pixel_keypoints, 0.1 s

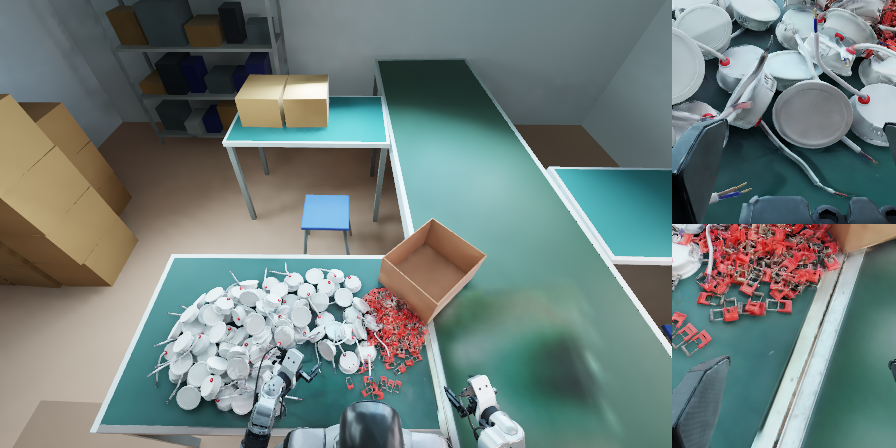R 348 451 827, -27 -15 95, 94 -26 22, 80. L -86 416 926, 56 -24 79, 79 45 -42, 80. Camera 1085, -1 -65 -76

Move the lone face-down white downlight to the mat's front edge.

L458738515497716505474686511
